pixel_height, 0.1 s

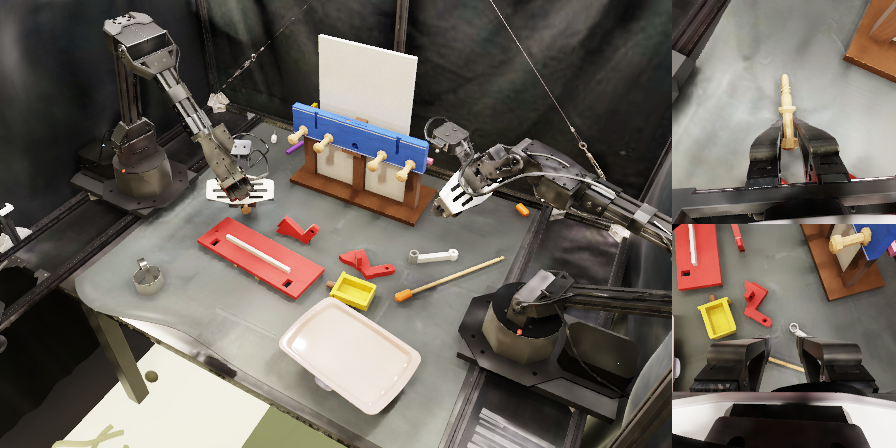R 197 641 745, -39 82 43, 72 -2 70, 24. L -215 832 984, -1 78 62, 100 0 2, 12. Camera 855, 0 68 74, 100 0 0

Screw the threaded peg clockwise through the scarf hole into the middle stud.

R441207214500500500501 L248195050499501499488
